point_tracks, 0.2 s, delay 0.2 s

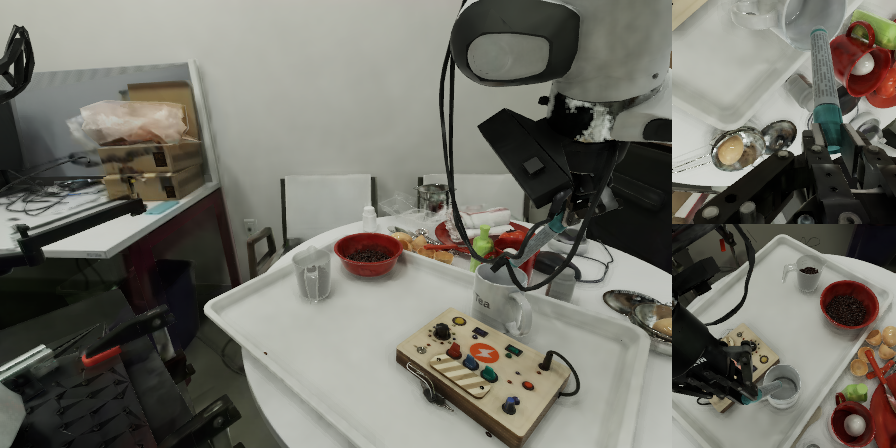R 329 -16 478, 33 59 74, -14 -74 66, 18. Camera 425, -6 -92 -39
0: (585.6, 149.0, 0.390)
1: (575.1, 222.7, 0.466)
2: (559.4, 203.5, 0.491)

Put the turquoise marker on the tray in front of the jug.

0: (577.4, 148.9, 0.389)
1: (561.1, 218.0, 0.472)
2: (553.0, 207.7, 0.485)
